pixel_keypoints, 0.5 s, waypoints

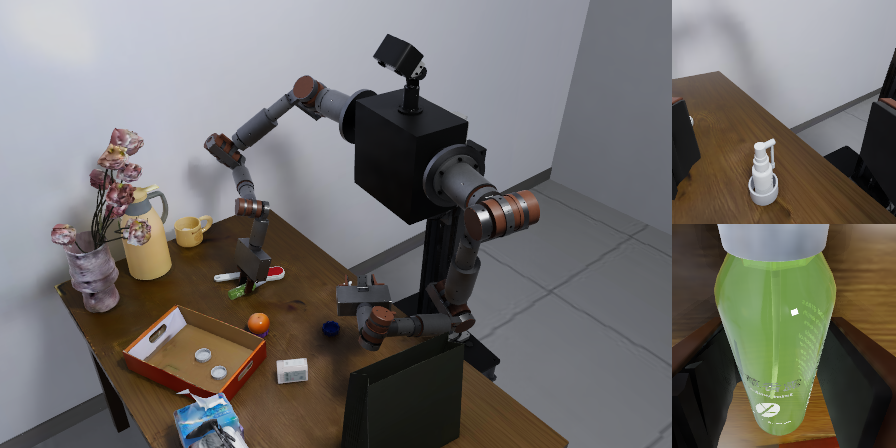R -301 207 1965, -27 89 37, 60 45 -66, 32. L 69 163 1709, -6 -44 89, 100 -2 5, 69. Base. Head 0 50. Camera 1307, 0 -83 -56

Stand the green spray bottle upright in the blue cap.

R416509472405553471412562475 L528619500537584500509585500 B500500500 E500499
